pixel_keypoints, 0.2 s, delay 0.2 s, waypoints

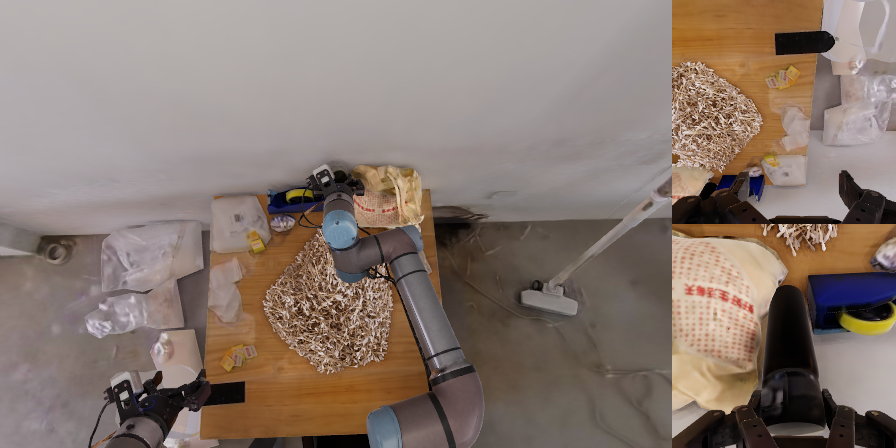R 6 -134 1115, -1 -50 87, -100 1 0, 61. L -330 321 820, 0 -23 97, -100 3 1, 88. Camera 1280, 0 -25 -97

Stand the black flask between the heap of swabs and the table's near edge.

R500458377507428388491428389
